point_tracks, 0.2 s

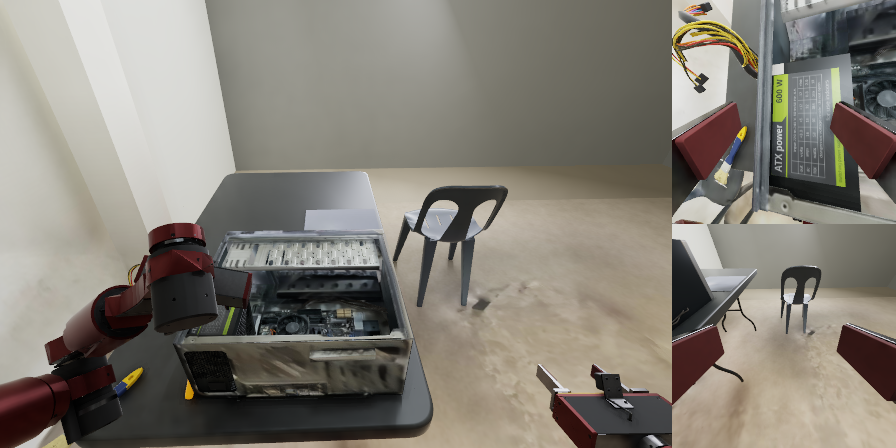R 418 268 570, -1 -20 98, 100 0 1, 92. L -246 143 608, -24 43 87, 97 20 17, 74. Base. Camera 643, 0 -85 -53
0: (632.5, 430.8, 0.453)
1: (539.5, 374.7, 0.570)
2: (601.9, 374.4, 0.571)
10: (198.1, 281.9, 0.503)
11: (232.1, 303.0, 0.615)
12: (180.7, 295.1, 0.600)
base: (0.000, 0.000, 0.000)

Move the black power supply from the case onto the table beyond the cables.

0: (632.5, 430.8, 0.453)
1: (539.5, 374.9, 0.570)
2: (601.9, 374.5, 0.571)
10: (199.1, 283.1, 0.504)
11: (232.7, 303.9, 0.617)
12: (181.6, 296.0, 0.601)
